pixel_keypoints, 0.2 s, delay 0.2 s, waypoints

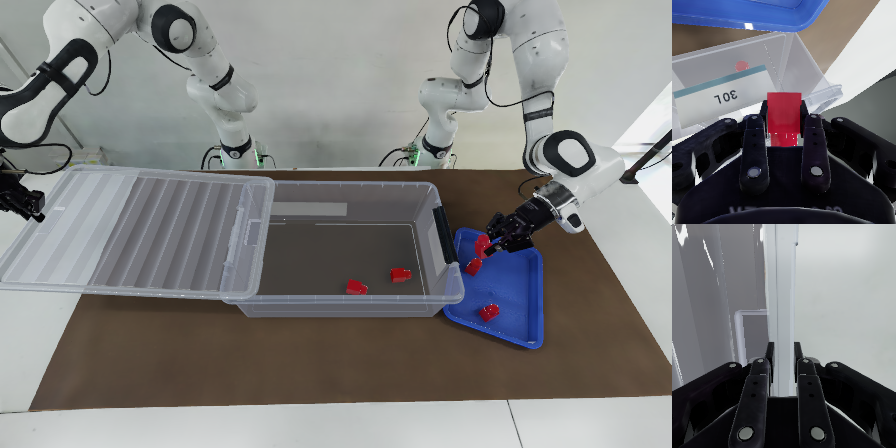R -753 -19 794, -6 61 79, -100 -4 -5, 21. L 385 60 819, -76 61 23, 15 51 -85, 31. Camera 864, 3 -60 -80

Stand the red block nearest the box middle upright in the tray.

R164438499205489499196488500 L701545572662584579657575541
